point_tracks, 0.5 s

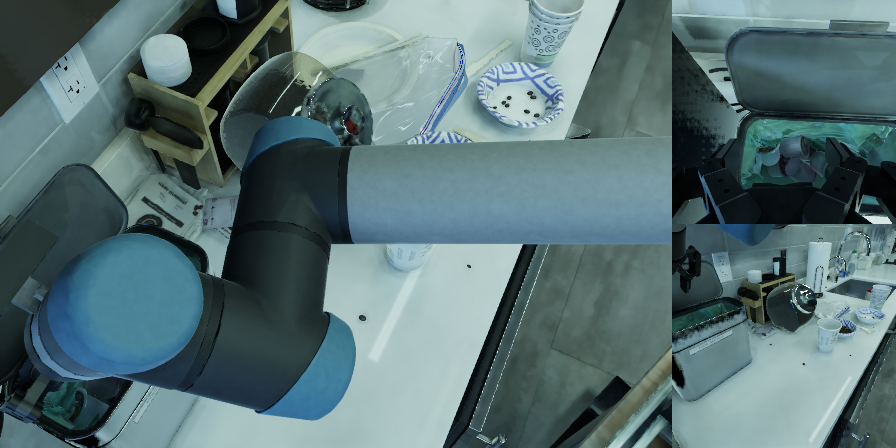R -261 114 577, -51 25 82, 38 -79 48, 76. Camera 834, 0 -52 -85
0: (79.0, 332.0, 0.479)
1: (24.4, 393.2, 0.554)
2: (86.4, 301.9, 0.600)

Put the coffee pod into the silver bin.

0: (88.7, 329.7, 0.462)
1: (24.5, 396.7, 0.534)
2: (94.1, 294.3, 0.585)
